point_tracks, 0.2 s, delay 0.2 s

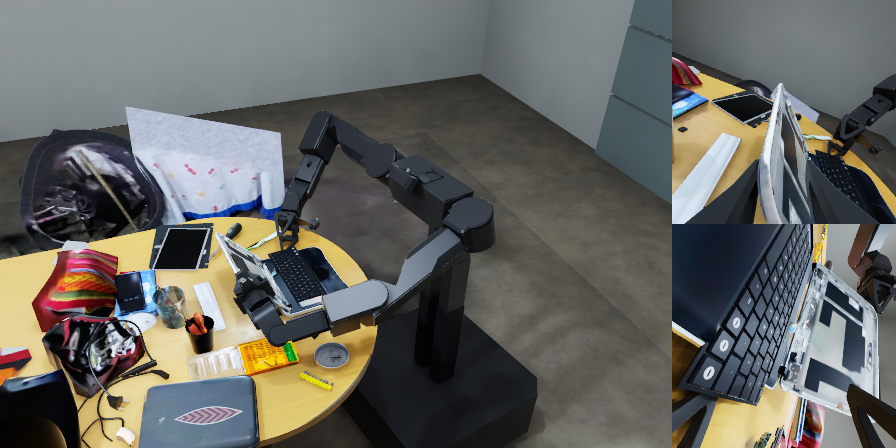R -178 61 2066, -19 80 -56, -6 -58 -81, 99. L -254 151 1728, -44 -51 74, 84 -52 14, 35. Base. Camera 1272, 0 -83 -56
0: (290.7, 213.7, 2.133)
1: (284.6, 252.3, 2.114)
2: (280.0, 232.3, 2.018)
10: (259.6, 304.6, 1.640)
11: (252.9, 273.2, 1.732)
12: (235.8, 283.8, 1.724)
base: (0.000, 0.000, 0.000)

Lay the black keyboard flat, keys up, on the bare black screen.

0: (293.0, 212.1, 2.135)
1: (285.1, 245.9, 2.087)
2: (284.3, 231.8, 2.030)
10: (259.6, 304.5, 1.640)
11: (253.0, 273.0, 1.733)
12: (235.7, 283.8, 1.725)
base: (0.000, 0.000, 0.001)
